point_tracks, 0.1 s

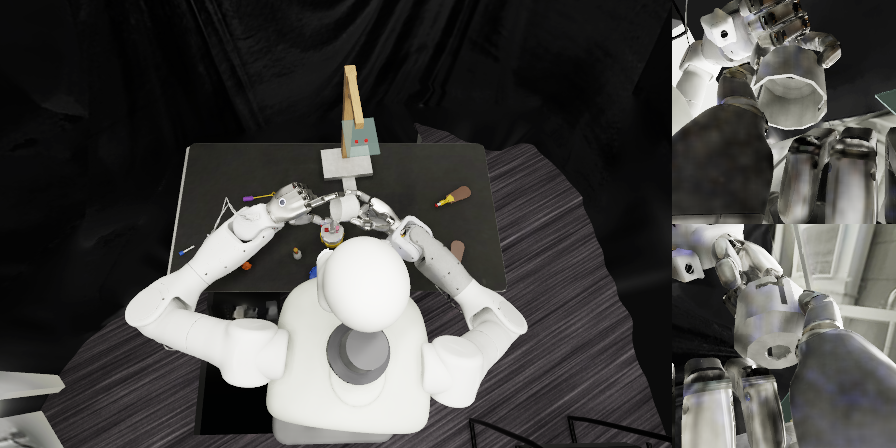R 32 -34 1002, -89 8 -45, 35 76 -55, 71, tips -51 -62 203, -49 -146 202, -17 -80 100, 3 -81 93, 21 -87 83. L -8 -51 984, 89 -8 45, 30 -65 -70, 89, tips -48 55 200, -49 159 199, -13 80 100, 8 81 93, 26 87 83. Camera 1275, 1 -35 -94
0: (383.6, 208.8, 1.056)
1: (341.6, 199.7, 1.027)
2: (353.7, 224.1, 0.977)
3: (-0.051, -0.062, 0.203)
4: (-0.049, -0.146, 0.202)
5: (-0.017, -0.080, 0.100)
6: (0.003, -0.081, 0.093)
7: (0.021, -0.087, 0.083)
10: (291.0, 207.8, 0.930)
11: (339.0, 191.0, 0.946)
12: (327.2, 218.5, 1.022)
13: (-0.048, 0.055, 0.200)
14: (-0.049, 0.159, 0.199)
15: (-0.013, 0.080, 0.100)
16: (0.008, 0.081, 0.093)
17: (0.026, 0.087, 0.083)

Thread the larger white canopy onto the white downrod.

0: (383.5, 208.9, 1.056)
1: (344.3, 205.4, 1.015)
2: (350.6, 218.2, 0.989)
3: (-0.051, -0.061, 0.203)
10: (292.6, 208.1, 0.931)
11: (340.7, 191.0, 0.947)
12: (328.4, 219.0, 1.025)
